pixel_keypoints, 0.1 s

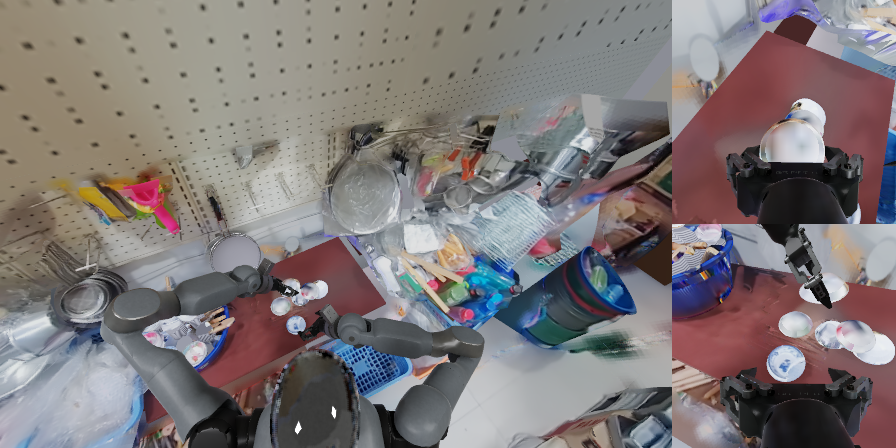R -119 393 1180, -58 18 79, 62 -53 57, 102. L -194 271 1265, 40 27 88, 79 38 -48, 91. Camera 1245, 2 -66 -75

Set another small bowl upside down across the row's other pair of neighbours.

R479652523456667528476633522 L441601524462613530447595519
